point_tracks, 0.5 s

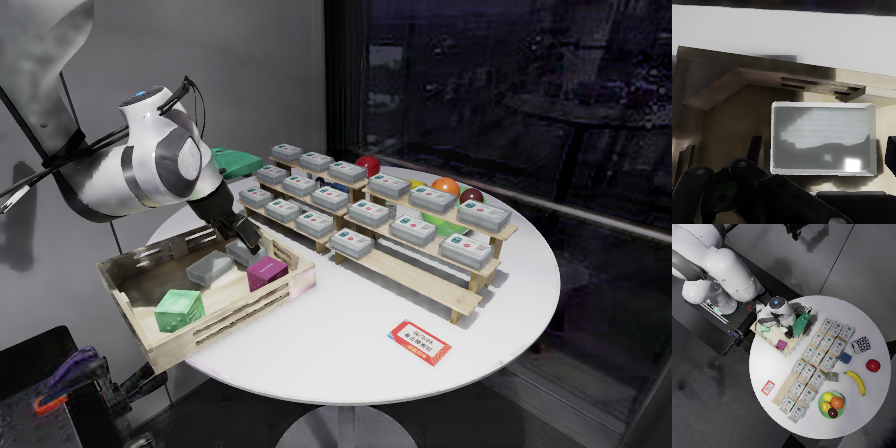R -193 43 785, 26 66 71, 76 31 -57, 83. Camera 453, -1 -87 -49
0: (214.8, 204.5, 0.700)
1: (228.2, 236.4, 0.815)
2: (259.1, 253.2, 0.756)

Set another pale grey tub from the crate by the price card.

0: (218.2, 211.1, 0.710)
1: (230.8, 241.9, 0.824)
2: (261.6, 259.0, 0.765)
